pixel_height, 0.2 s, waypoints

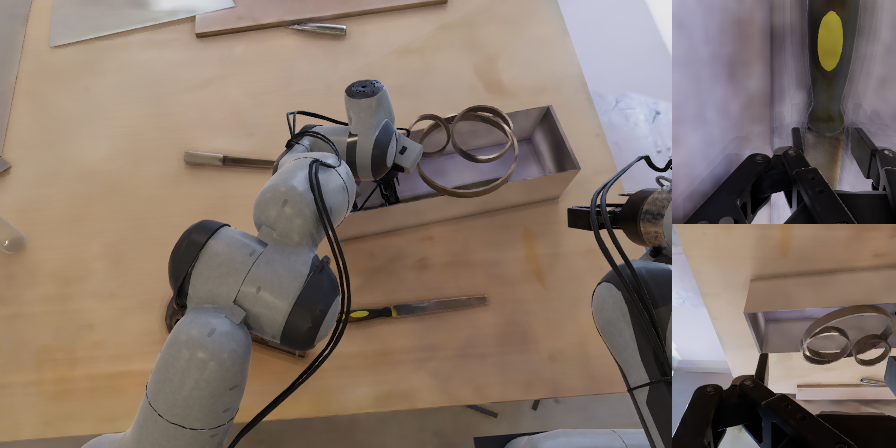R 392 727 366, -2 86 51, -100 2 -7, 88. L 115 1101 578, 20 96 -16, -23 21 95, 43. Camera 1132, -1 90 43, 100 1 0

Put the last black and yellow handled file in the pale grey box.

L388202034500498499501
